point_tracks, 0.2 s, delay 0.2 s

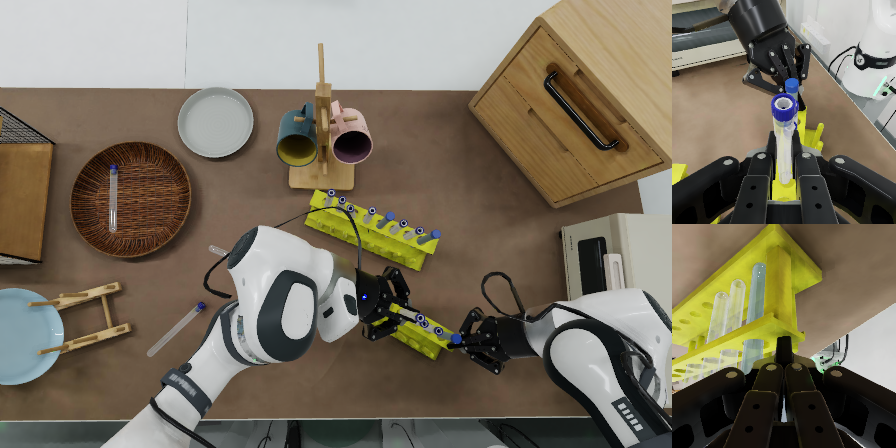R 242 248 769, -64 34 69, 34 93 -15, 0. L 136 166 688, 76 39 52, -37 92 -15, 14. Camera 897, 2 -16 -99
0: (510.0, 336.8, 0.686)
1: (452.1, 340.0, 0.771)
2: (455.9, 349.7, 0.768)
10: (362.7, 295.3, 0.626)
11: (407.1, 323.3, 0.685)
12: (413.4, 305.4, 0.691)

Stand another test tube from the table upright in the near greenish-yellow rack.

0: (508.0, 339.3, 0.697)
1: (451.4, 342.3, 0.782)
2: (455.2, 351.7, 0.779)
10: (360.1, 296.5, 0.662)
11: (403.7, 319.2, 0.723)
12: (407.2, 309.3, 0.726)
